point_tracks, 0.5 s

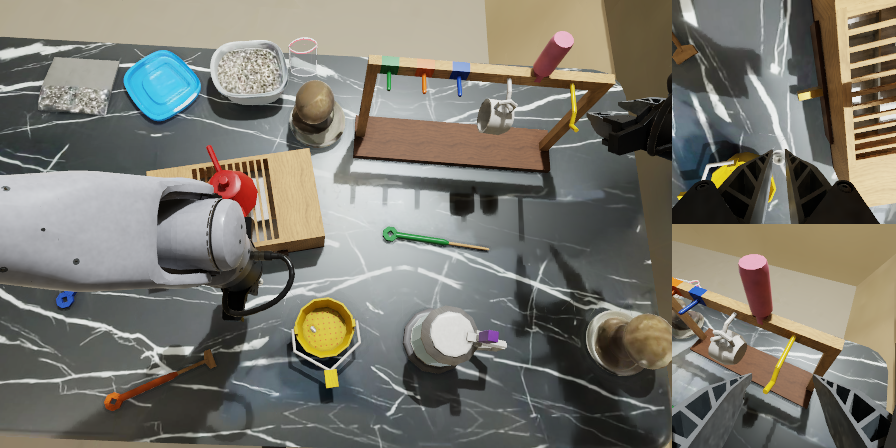R 366 -151 669, -28 -42 86, 94 -32 15, 49. L -115 86 755, 12 32 94, 5 -95 31, 10. Camera 854, 4 -30 -95
0: (688.9, 135.3, 0.565)
1: (587.1, 118.4, 0.664)
2: (631.1, 103.8, 0.674)
10: (235.2, 261.4, 0.642)
11: (260.8, 271.4, 0.760)
12: (259.0, 290.6, 0.751)

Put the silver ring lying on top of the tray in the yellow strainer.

0: (689.1, 135.0, 0.565)
1: (586.9, 118.5, 0.663)
2: (631.6, 103.5, 0.674)
10: (282.6, 292.6, 0.654)
11: (306.7, 302.8, 0.768)
12: (303.4, 317.9, 0.760)
